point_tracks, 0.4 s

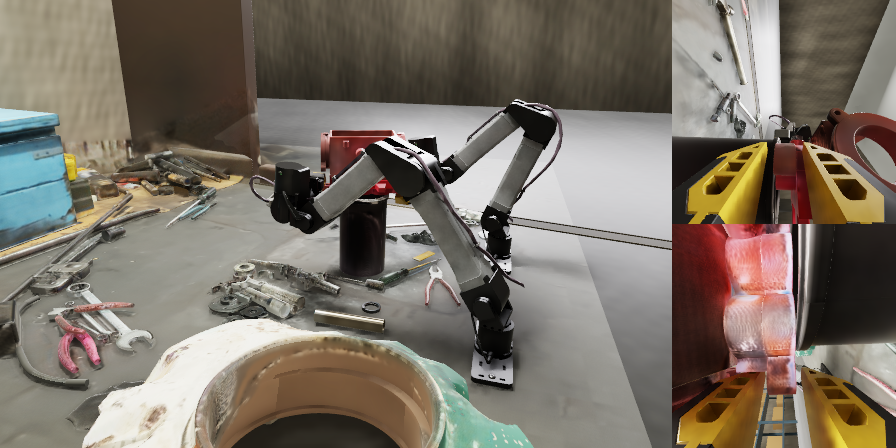R 157 -87 1231, -50 31 -81, 3 94 35, 34. L -36 -87 1234, 43 -31 85, -1 -94 -34, 34. Camera 563, 0 -94 -35
0: (417.2, 177.2, 1.328)
1: (399.7, 178.2, 1.222)
2: (399.3, 199.0, 1.241)
10: (297.7, 202.3, 1.132)
11: (321.4, 178.4, 1.225)
12: (321.8, 199.4, 1.243)

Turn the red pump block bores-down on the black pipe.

0: (431.9, 177.2, 1.347)
1: (408.8, 177.0, 1.251)
2: (408.3, 197.5, 1.270)
10: (285.7, 207.6, 1.100)
11: (306.7, 182.3, 1.196)
12: (307.4, 203.6, 1.215)
